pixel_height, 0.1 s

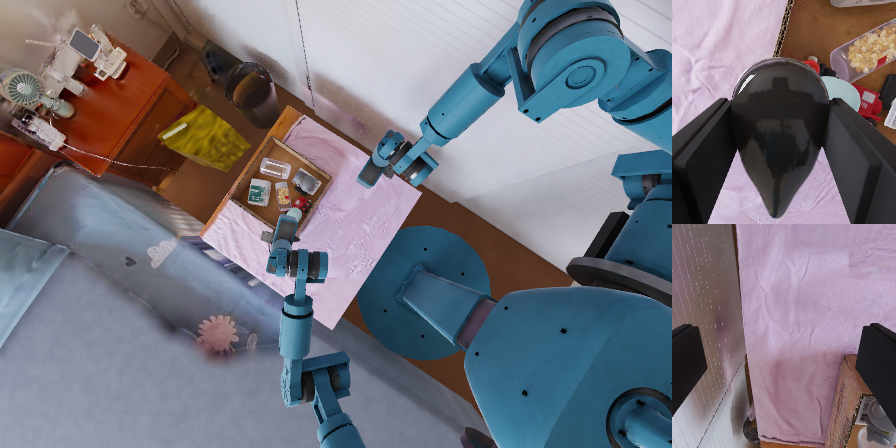R 110 893 211, 0 100 8, -55 7 -83, 72. L -159 905 11, -17 97 20, 27 -15 95, 39. Camera 1052, 0 100 5, 100 0 0

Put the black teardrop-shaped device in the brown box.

R373168159500500500500 L280232143503501502490
